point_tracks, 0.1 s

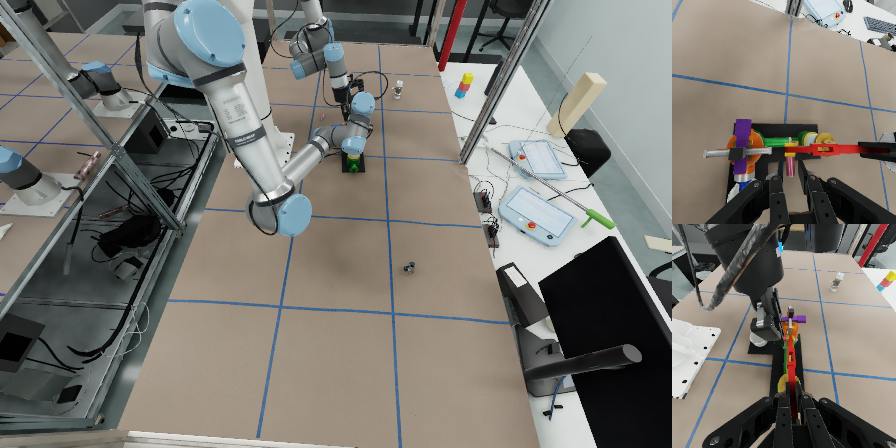R 87 -391 1252, -1 3 100, 100 -2 1, 12. L 58 -469 1336, 22 70 68, 2 69 -72, 26. Camera 1009, 1 -56 -83
0: (358.1, 124.5, 1.132)
1: (352.2, 134.8, 1.252)
2: (359.5, 134.7, 1.252)
10: (343.1, 98.0, 1.255)
11: (348.7, 125.8, 1.320)
12: (348.1, 121.5, 1.353)

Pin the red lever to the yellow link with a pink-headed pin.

0: (358.0, 127.6, 1.128)
1: (353.7, 136.5, 1.248)
2: (358.3, 136.4, 1.248)
10: (342.5, 95.2, 1.247)
11: (348.1, 123.4, 1.312)
12: (347.6, 119.1, 1.345)
